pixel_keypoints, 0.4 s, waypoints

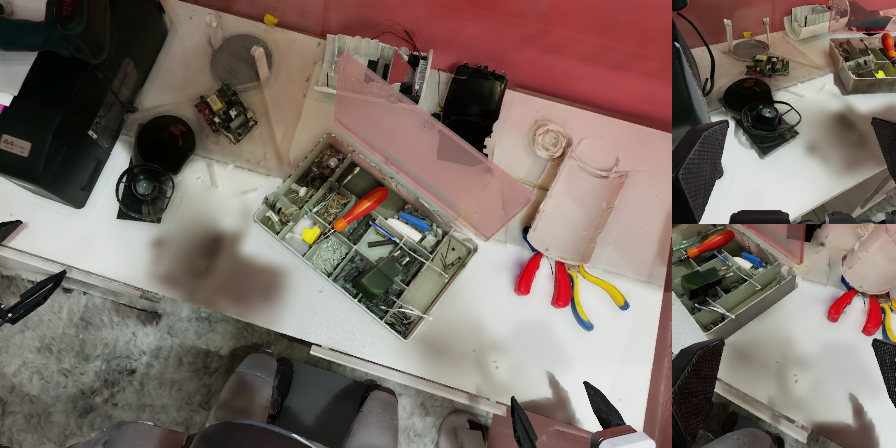R 238 192 572, -20 -72 67, 98 -14 14, 82. L -352 31 607, 67 -60 44, 72 67 -19, 82. Camera 760, 0 -25 -97

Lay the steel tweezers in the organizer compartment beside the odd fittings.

R706763728610675622669607643
